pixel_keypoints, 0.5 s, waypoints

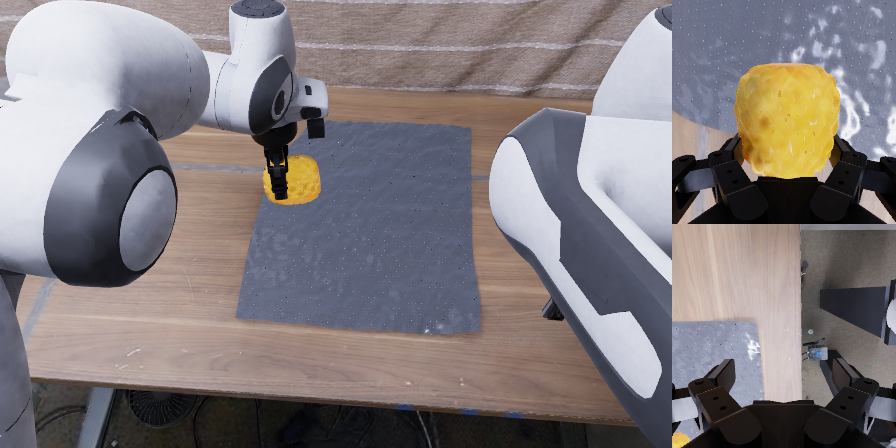R 239 60 638, -2 59 81, -11 80 -58, 85. L -98 -82 990, 1 60 80, 10 79 -60, 70. Camera 871, 0 -60 -80

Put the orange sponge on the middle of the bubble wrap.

L521353534521441544517411519
